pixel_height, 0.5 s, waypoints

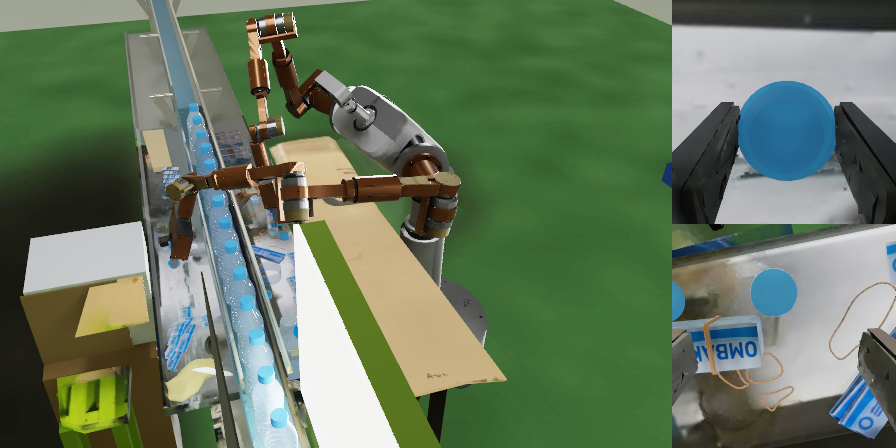R -187 1124 1703, 18 98 -1, 11 -3 -99, 57. L -475 1167 1520, -31 95 0, -26 -8 96, 30. Base. Camera 1222, 0 56 83, 100 0 0

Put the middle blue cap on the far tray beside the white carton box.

R276213098500500500499 L174265036500500500515
